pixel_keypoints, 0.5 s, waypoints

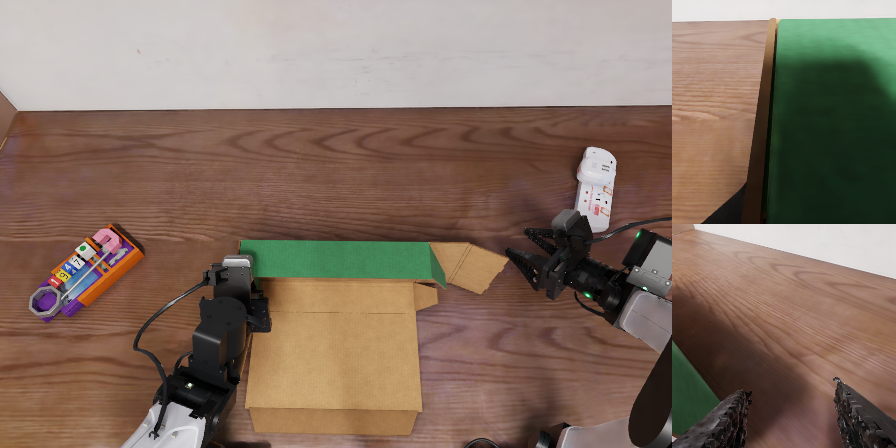R 315 34 781, -65 -42 64, 73 -58 35, 48. L -149 89 770, 3 -59 81, 100 2 -3, 8. Camera 818, -1 -50 -87

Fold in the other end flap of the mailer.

R728582490644564485665519492 L398668507420588510408587509
